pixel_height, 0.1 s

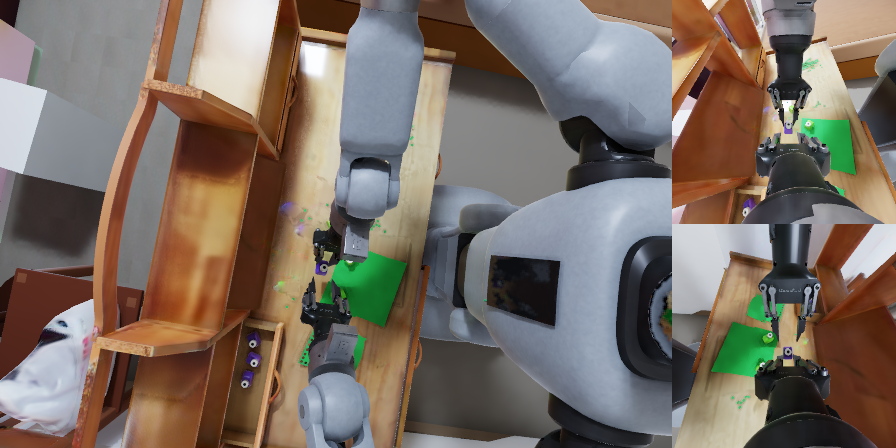R -26 903 -43, -27 86 -43, -96 -21 18, 23. L -27 876 -79, -8 83 56, 96 21 -17, 40. Camera 992, 0 100 4, 100 0 0

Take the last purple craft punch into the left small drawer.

R324263089500500500488 L322276099500500500501
